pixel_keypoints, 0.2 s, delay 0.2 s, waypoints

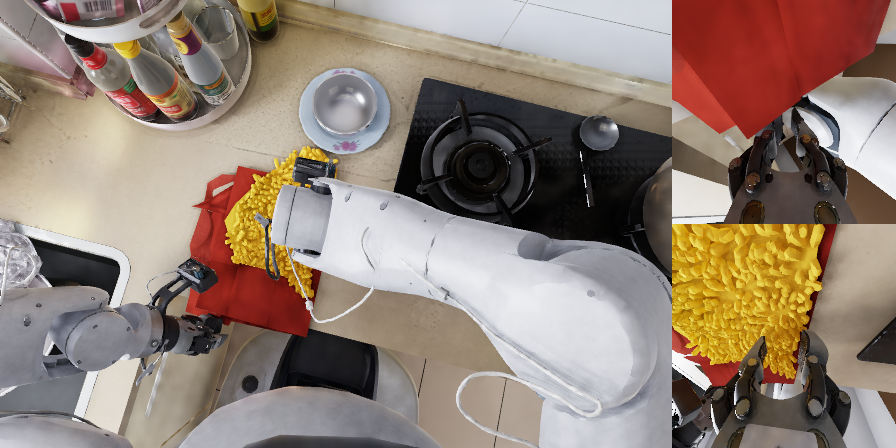R -47 27 787, -9 12 99, 98 18 7, 45. L -211 204 780, 49 26 83, 79 28 -55, 6. Camera 807, 0 -16 -99

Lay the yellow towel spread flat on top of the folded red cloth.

R476512500469520502480524498 L330664500387672502380665498
